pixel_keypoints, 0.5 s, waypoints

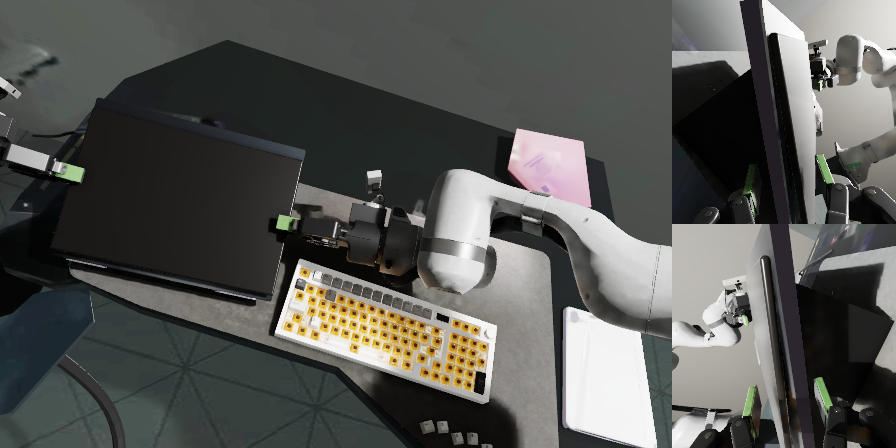R -87 2 897, -98 -20 7, 4 16 99, 55. L -413 -75 855, 90 26 34, 37 -6 -93, 55. Camera 864, 25 -53 -81

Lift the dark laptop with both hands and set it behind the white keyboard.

R511521503442498532444501476 L169399505251430534252433477
